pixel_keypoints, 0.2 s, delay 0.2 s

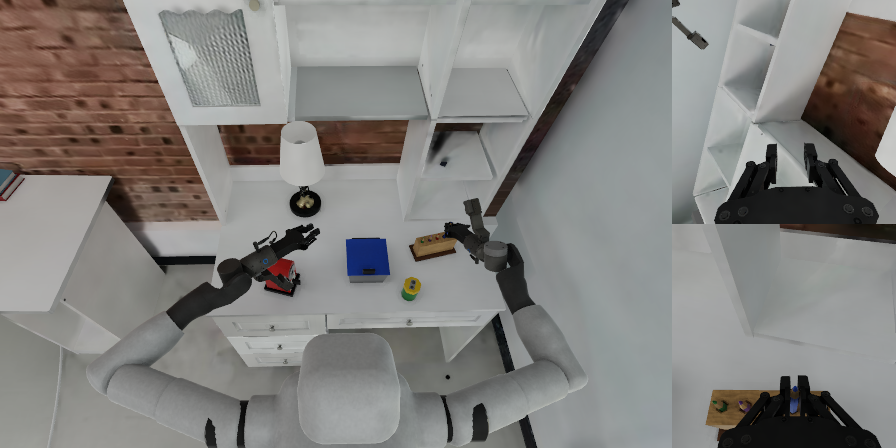R 388 3 1277, -23 -35 91, 96 -21 16, 7. L -65 16 1063, 77 -46 44, -62 -39 68, 25. Camera 1195, 1 -57 -82

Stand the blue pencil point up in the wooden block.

R630524509608505508613503507 L443539500472503503483514497
